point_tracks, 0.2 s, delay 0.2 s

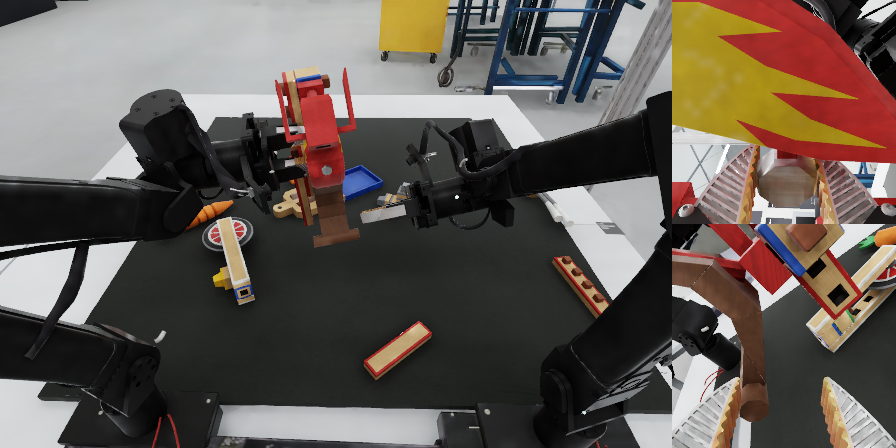R 59 -14 572, -97 22 12, 11 -8 99, 40. L -24 -101 480, 98 -18 3, 11 69 71, 26. Camera 566, -1 -75 -66
0: (449.7, 198.0, 0.557)
1: (373.1, 216.5, 0.543)
2: (373.4, 214.4, 0.602)
10: (228.3, 163.3, 0.477)
11: (320.5, 161.9, 0.496)
12: (315.7, 132.8, 0.464)

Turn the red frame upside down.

0: (442.1, 192.2, 0.560)
1: (368.2, 208.6, 0.531)
2: (364.2, 206.3, 0.590)
10: (225.1, 163.3, 0.476)
11: (316.2, 152.4, 0.483)
12: (313.6, 140.0, 0.468)
